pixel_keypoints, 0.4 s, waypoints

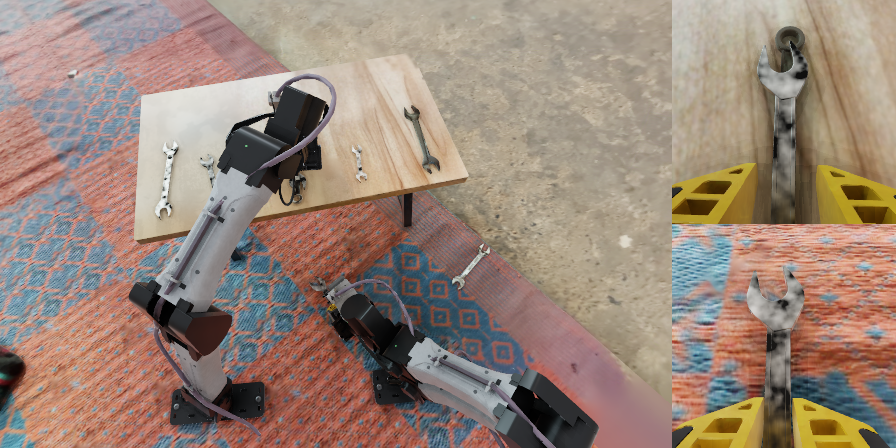R 4 192 856, -48 -19 86, 76 -58 30, 13. L -79 -149 710, -2 -29 96, 100 -6 0, 29. Camera 876, -2 -46 -89

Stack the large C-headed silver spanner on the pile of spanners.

R525638408487603409495593405 L405385433438368439406371442
